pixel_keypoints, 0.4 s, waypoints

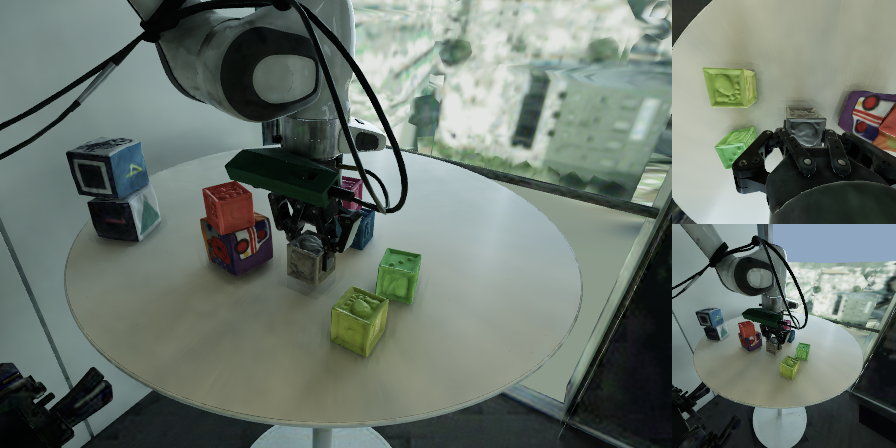R -35 49 599, -5 87 49, -86 -28 42, 50. Camera 386, 4 -87 -49

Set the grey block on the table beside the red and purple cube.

R479442503486557516469548488
